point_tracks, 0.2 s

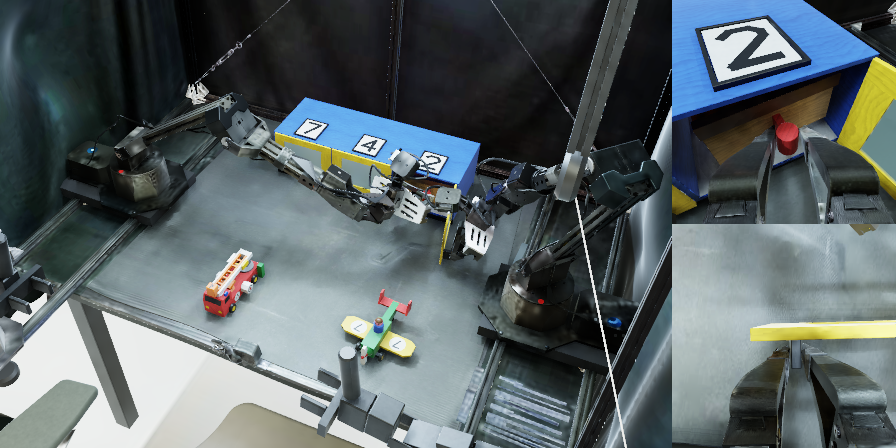R 252 64 1456, -44 57 70, 27 -66 70, 8. L 205 -64 1551, 71 -17 69, 67 49 -56, 18. Camera 1076, 0 -73 -68
0: (487.2, 222.3, 1.372)
1: (453.0, 258.6, 1.446)
2: (454.8, 249.6, 1.466)
10: (391.7, 203.6, 1.468)
11: (432.1, 199.7, 1.540)
12: (419.7, 191.9, 1.561)

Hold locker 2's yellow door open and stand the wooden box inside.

0: (487.5, 223.1, 1.373)
1: (453.6, 259.1, 1.448)
2: (455.2, 251.2, 1.465)
10: (392.3, 204.0, 1.482)
11: (428.8, 198.7, 1.561)
12: (422.4, 194.5, 1.572)
